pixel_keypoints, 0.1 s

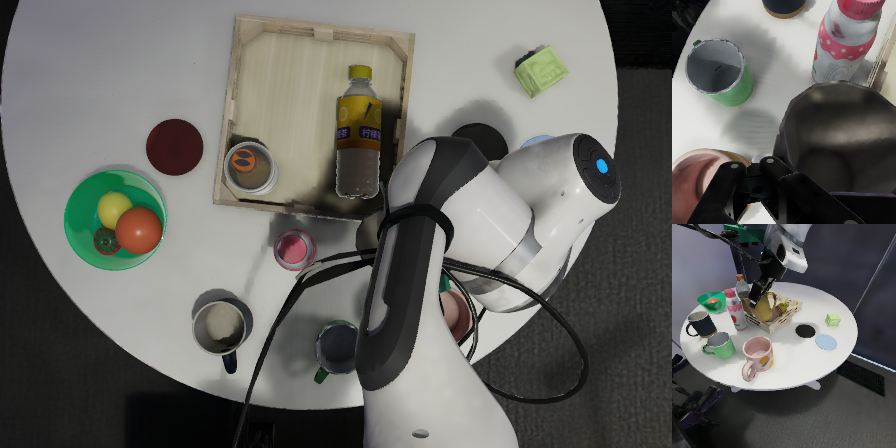R 71 20 898, -49 21 85, -29 -95 7, 77. Camera 1078, 1 -5 -100

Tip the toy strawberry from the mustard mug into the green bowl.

R640479544579538530567480526
